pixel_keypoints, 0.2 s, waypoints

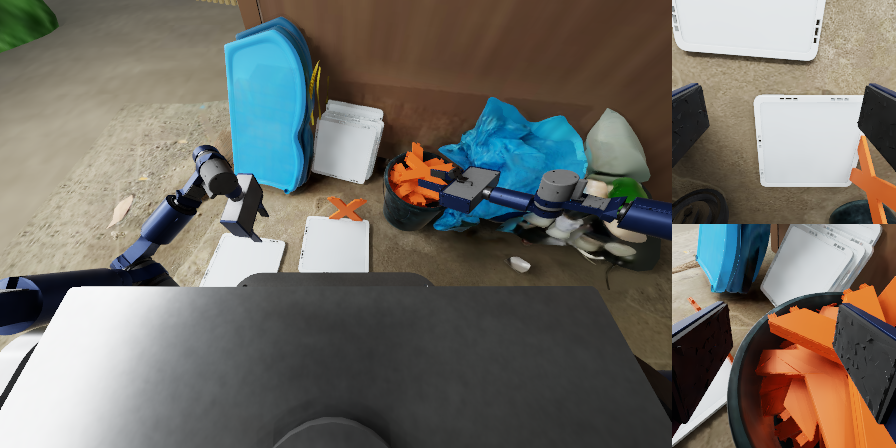R 300 -149 710, -59 -37 71, 75 -58 32, 56. L -245 9 711, 5 47 88, 8 -88 47, 86. Base. Camera 906, 0 -47 -88

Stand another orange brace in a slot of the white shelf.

R639439507595429506608415500 B500500500
